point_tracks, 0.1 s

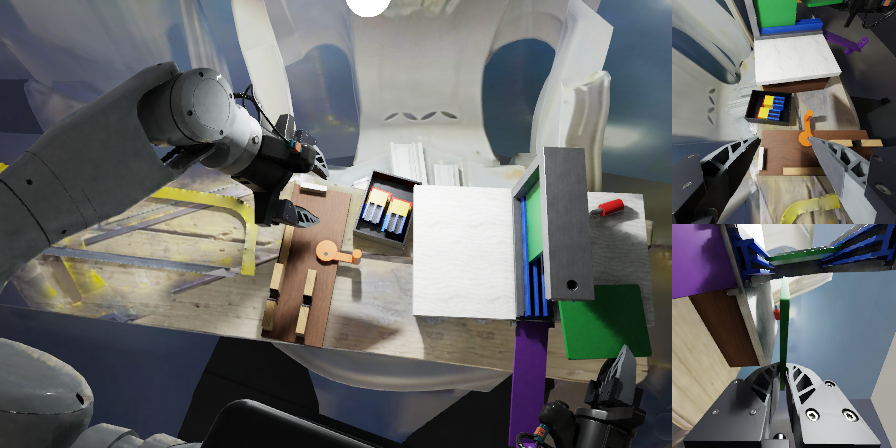R 378 170 871, 38 -86 32, 13 -30 -95, 6. L -26 -38 917, 56 34 75, -19 94 -28, 60. Camera 992, 0 -29 -96
0: (603.8, 444.3, 0.832)
1: (621.9, 355.7, 0.883)
2: (632.8, 353.5, 0.859)
10: (259.7, 159.7, 0.827)
11: (310.8, 223.5, 0.906)
12: (322.6, 169.2, 0.928)

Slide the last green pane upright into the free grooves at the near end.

0: (594.7, 453.7, 0.813)
1: (610.1, 363.6, 0.870)
2: (620.7, 361.9, 0.852)
10: (259.6, 159.9, 0.827)
11: (310.8, 223.5, 0.906)
12: (322.6, 169.5, 0.928)
